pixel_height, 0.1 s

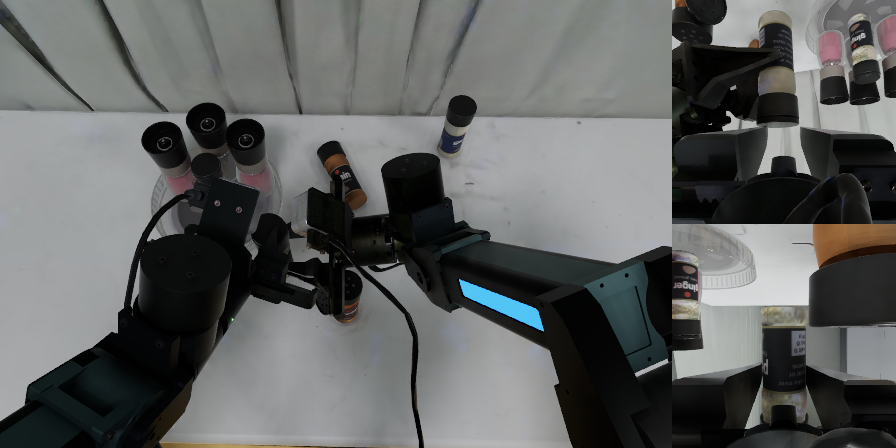R -75 570 240, -96 27 1, -1 -1 -100, 37. L -85 497 231, 26 52 81, -95 -2 31, 30. Camera 719, -1 90 44, 100 1 0

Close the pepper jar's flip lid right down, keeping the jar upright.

R276252149500500500482 L264230230496522506535
